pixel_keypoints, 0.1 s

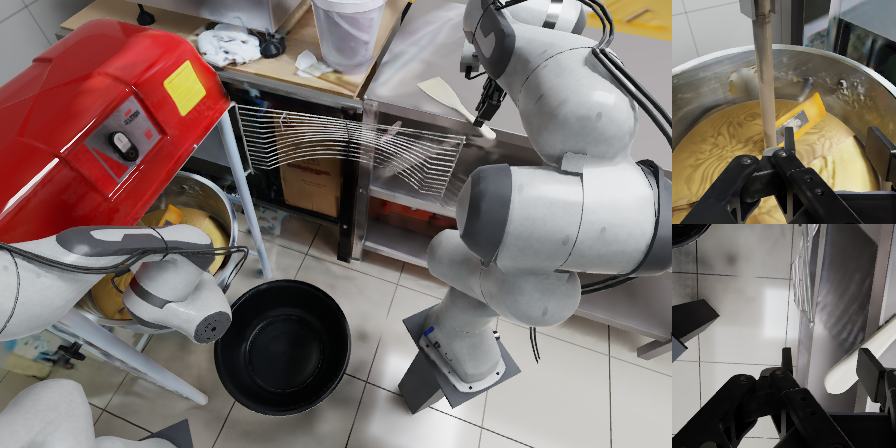R 338 -256 910, -10 51 85, 31 -80 52, 50. L -394 45 935, -52 -40 75, 82 -47 32, 55. Camera 1598, 0 -56 -83

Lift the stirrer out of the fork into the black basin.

R670269505641347505649318507 L348568540349522533324542536
